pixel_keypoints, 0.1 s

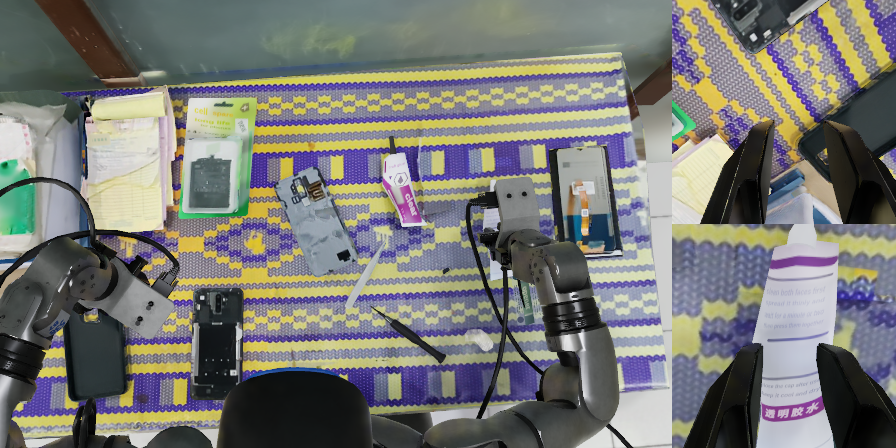R 240 14 937, -4 -19 98, 99 -11 1, 28. L -259 92 817, 11 28 95, -55 82 -18, 28. Camera 937, 0 -21 -98

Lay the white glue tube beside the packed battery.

R692536471650511474678507474 L257578500289632499313581500
